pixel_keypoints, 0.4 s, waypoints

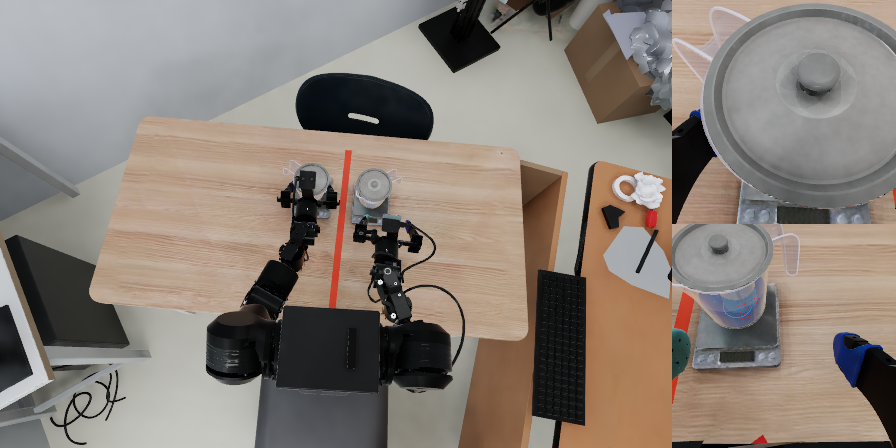R 134 -7 1114, 12 -67 73, 99 14 -3, 94. L -71 -108 1190, 4 -67 74, 100 6 0, 86. Camera 1182, 1 -30 -96

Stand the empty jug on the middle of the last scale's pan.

R550546500527491500574501500 L473484508493443506461440506
